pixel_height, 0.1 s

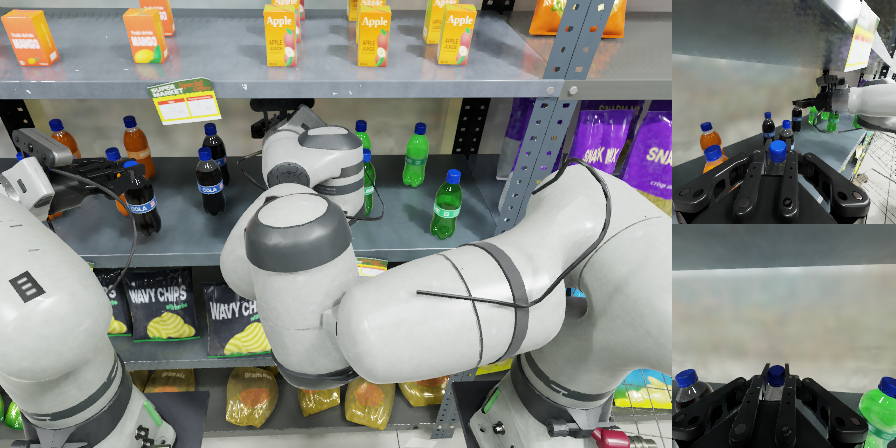R -112 510 973, -12 18 98, 99 0 12, 26. L -372 500 752, 62 18 77, 78 0 -63, 27. Camera 690, 1 64 77, 100 -2 0

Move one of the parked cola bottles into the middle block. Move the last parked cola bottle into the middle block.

R280117177500499500474 L133166192501500500474
